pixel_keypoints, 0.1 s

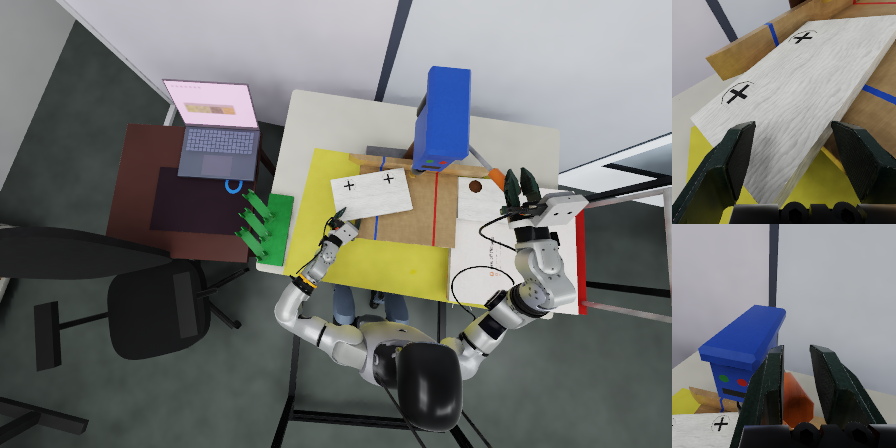R 351 -97 445, -8 -98 18, 99 -10 -7, 20. L 52 -29 772, 51 -75 43, 74 63 22, 59. Camera 884, 0 -13 -99

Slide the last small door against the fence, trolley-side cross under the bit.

R694517500671428499689424500 L499515501525488513506463511
